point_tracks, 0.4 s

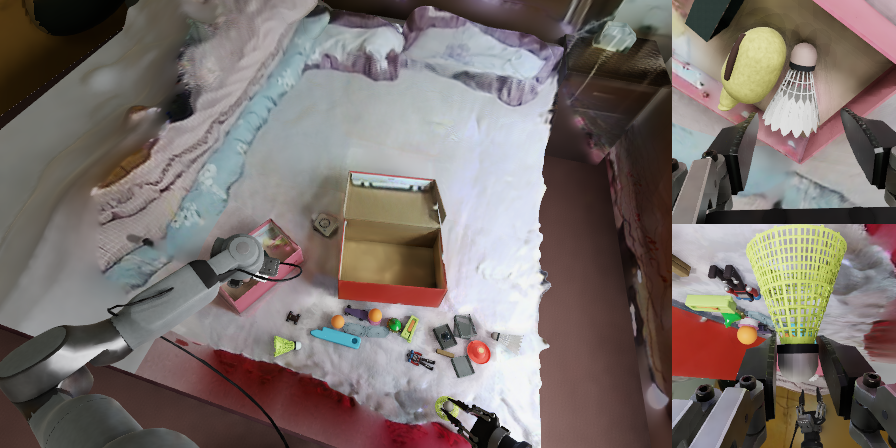R 275 448 872, -59 -20 78, -63 72 -30, 28. L -285 134 1014, -31 21 93, -19 94 -28, 53. Camera 1078, 0 -56 -83
0: (492.6, 438.0, 0.778)
1: (452.3, 396.9, 0.879)
2: (441.7, 413.9, 0.865)
10: (239.5, 266.6, 0.903)
11: (233.4, 283.4, 1.004)
12: (240.3, 258.4, 1.024)

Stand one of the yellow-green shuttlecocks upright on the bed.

0: (480.4, 443.2, 0.806)
1: (442.7, 400.5, 0.902)
2: (431.7, 414.1, 0.885)
10: (239.5, 266.7, 0.903)
11: (233.4, 283.3, 1.004)
12: (240.3, 258.5, 1.024)
